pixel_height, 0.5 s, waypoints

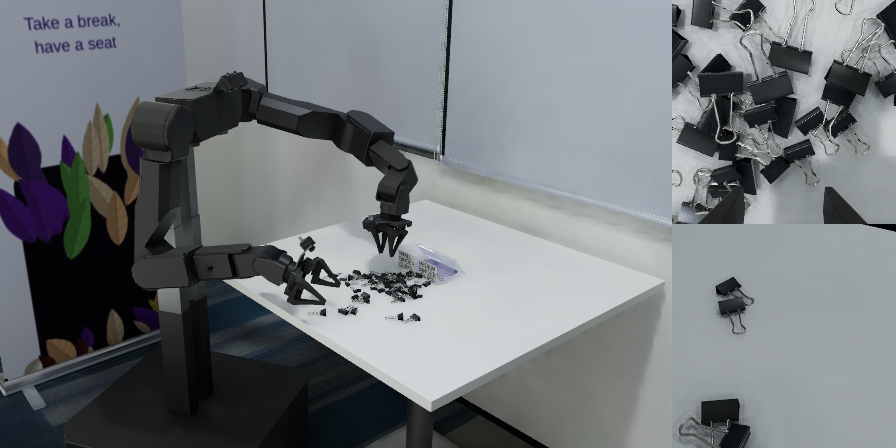R -17 733 1538, 88 34 -32, -34 0 -94, 99. L 136 722 1768, -9 99 -9, -75 -1 66, 34. Camera 802, 0 34 94, 100 0 0

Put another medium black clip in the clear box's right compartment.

R329291071 L382251079502515501501
